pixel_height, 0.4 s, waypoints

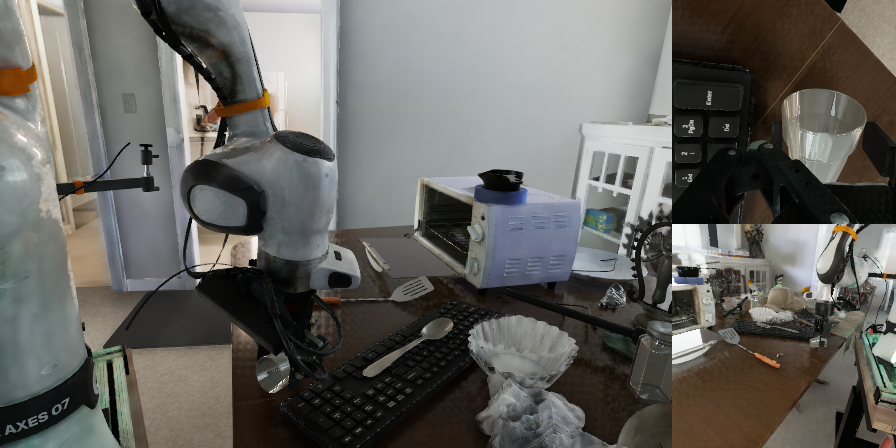R -82 373 513, -14 97 18, -78 -22 59, 62. Camera 394, 0 28 96, 100 -1 0

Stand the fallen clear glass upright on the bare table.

R281370021500500498499
